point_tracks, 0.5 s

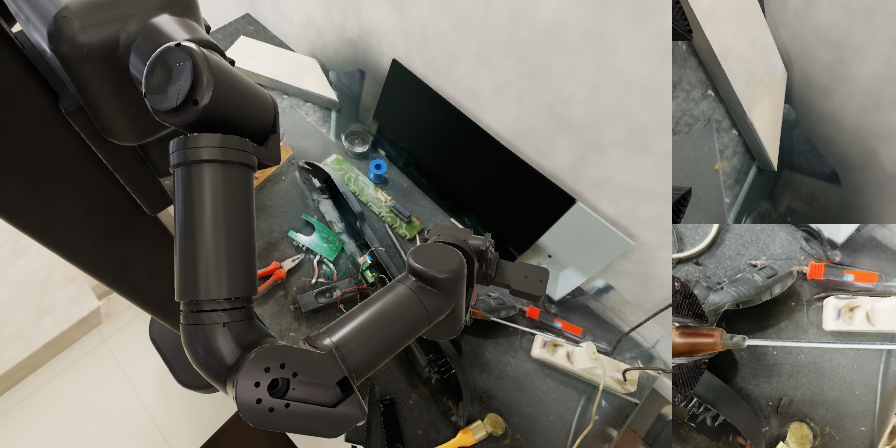R 258 166 798, 31 55 78, -39 82 -42, 27. L -240 -391 1097, 67 -13 73, 54 76 -36, 105. Camera 957, 0 -46 -89
0: (463.1, 282.2, 0.705)
1: (470.5, 298.2, 0.808)
2: (464.3, 319.9, 0.789)
10: (206.7, 72.4, 1.010)
11: (257.9, 93.6, 1.074)
12: (236.3, 64.4, 1.120)

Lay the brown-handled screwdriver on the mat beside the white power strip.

0: (497.8, 288.9, 0.707)
1: (485.4, 300.5, 0.819)
2: (481.2, 309.0, 0.813)
